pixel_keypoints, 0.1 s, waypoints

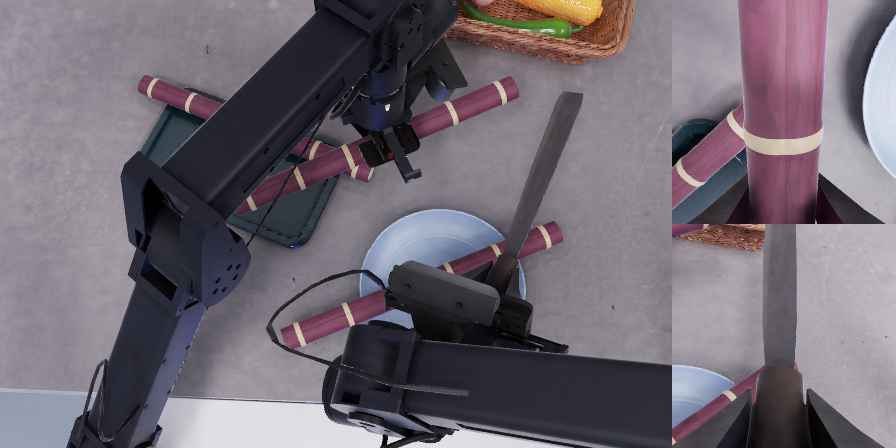R 162 51 691, 52 -54 66, 85 26 -46, 26. L 45 -90 814, 5 37 93, 38 85 -36, 28. Camera 852, -7 -36 -93

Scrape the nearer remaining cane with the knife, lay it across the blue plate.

R616698495657572487677581503 L540303501542398507540375495
